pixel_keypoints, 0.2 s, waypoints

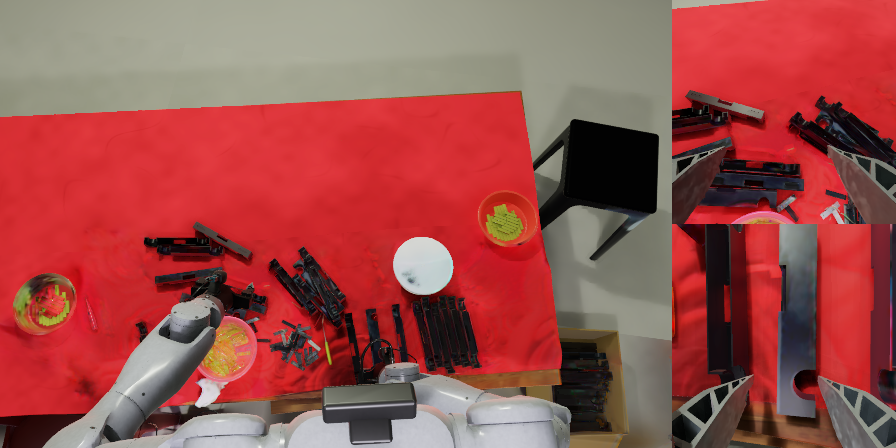R 110 392 1447, -15 13 98, 98 -7 16, 50. L -250 147 1333, 17 -29 94, 97 19 -12, 83. Camera 1524, -1 -34 -94

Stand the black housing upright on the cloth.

R558722500529716495557712501
